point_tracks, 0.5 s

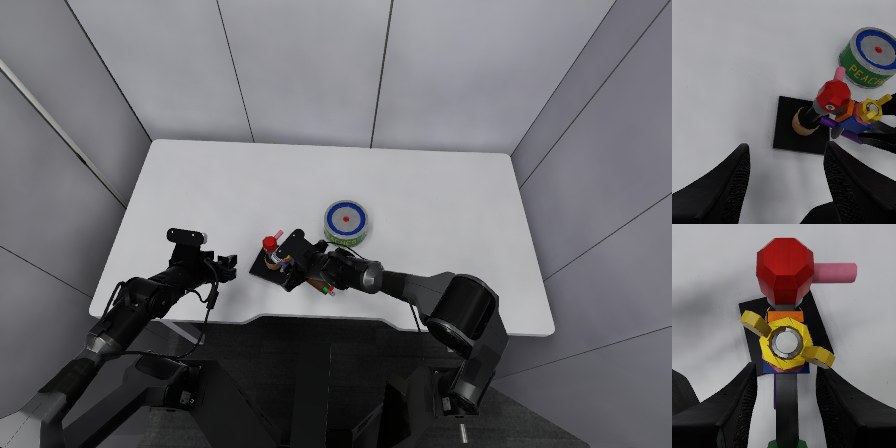R -107 97 895, -52 5 85, 59 -70 40, 38. L -253 76 803, 26 -19 95, 96 13 -24, 49. Camera 936, 2 -49 -87
0: (315.4, 265.6, 0.793)
1: (284.8, 272.3, 0.883)
2: (299.8, 254.7, 0.907)
10: (186.2, 276.2, 0.689)
11: (235.5, 260.9, 0.795)
12: (207.9, 256.1, 0.811)

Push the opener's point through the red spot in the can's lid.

0: (313.0, 265.4, 0.802)
1: (282.7, 272.1, 0.892)
2: (298.0, 254.4, 0.916)
10: (188.0, 279.0, 0.696)
11: (236.4, 266.7, 0.803)
12: (209.1, 261.8, 0.819)
